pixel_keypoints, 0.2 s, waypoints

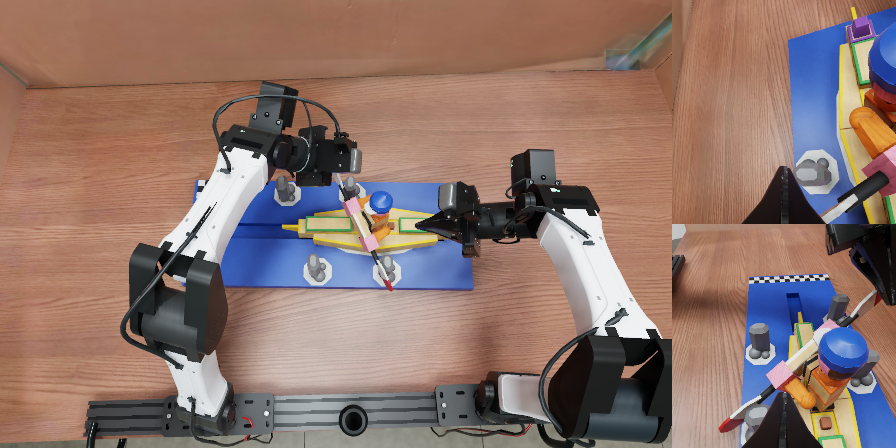R 145 4 735, -90 5 44, 11 -94 33, 0. L 17 -111 813, 74 4 68, -6 100 1, 0. Camera 909, 0 -36 -93

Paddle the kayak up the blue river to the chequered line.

R673533526597537509597520510 L454397536503417535503402535
